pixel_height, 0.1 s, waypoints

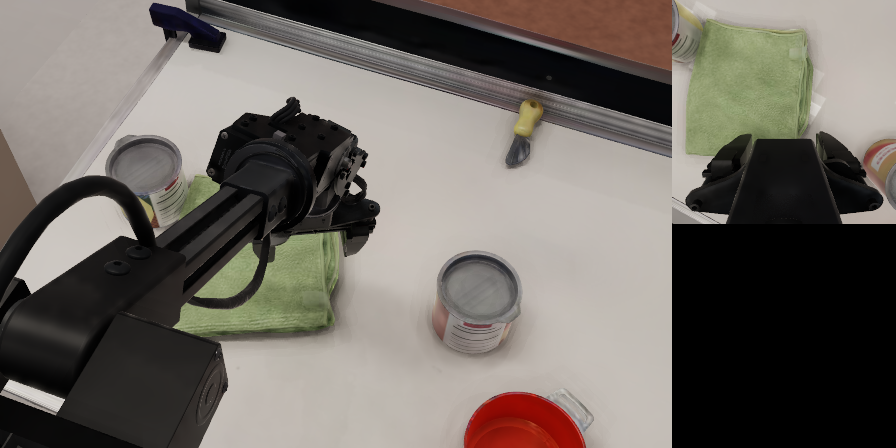R -22 521 336, -6 98 21, 99 4 13, 56. Camera 606, 0 83 56, 100 0 0

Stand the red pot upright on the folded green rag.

R317250085500500500495
